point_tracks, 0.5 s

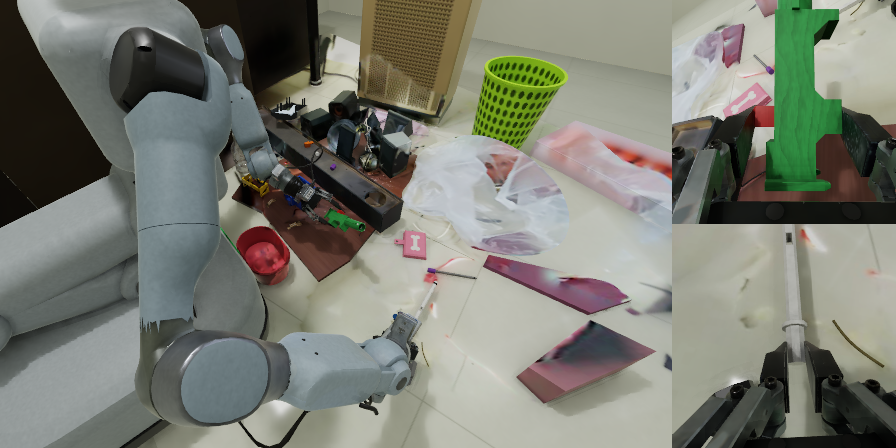R 185 307 873, 34 16 93, 82 42 -37, 14. L 4 -18 1037, 81 58 -2, -58 80 -14, 57. Camera 893, 0 -68 -74
0: (397.3, 346.4, 0.761)
1: (398.9, 334.5, 0.879)
2: (410.2, 341.4, 0.867)
10: (306.9, 196.7, 1.039)
11: (330.3, 228.1, 1.031)
12: (344.2, 208.8, 1.042)

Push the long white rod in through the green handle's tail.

0: (403.4, 339.6, 0.710)
1: (393.2, 327.6, 0.830)
2: (400.5, 330.9, 0.828)
10: (312.7, 193.6, 1.056)
11: (339.4, 219.5, 1.057)
12: (346.0, 210.2, 1.051)
